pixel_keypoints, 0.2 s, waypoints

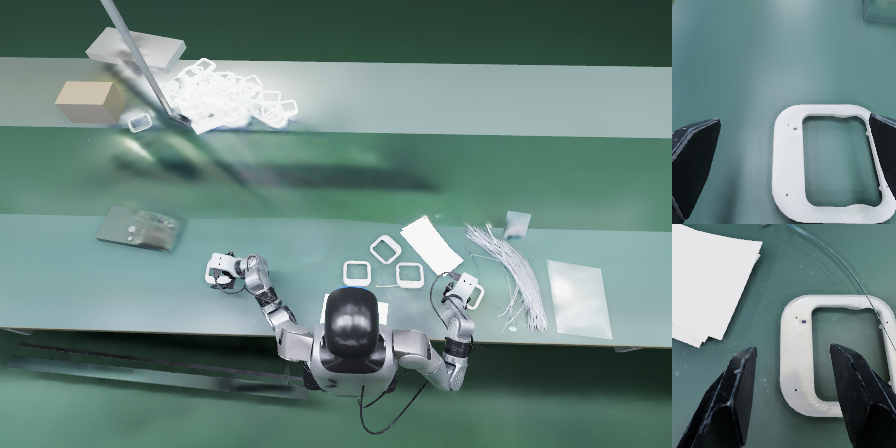R 402 206 1180, 42 -26 87, 83 49 -25, 42. L -396 163 1184, -87 22 44, 2 -88 47, 81. Camera 1188, -1 -46 -89

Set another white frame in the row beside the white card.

R617620499613586500633604498 L407565500383551502377598498
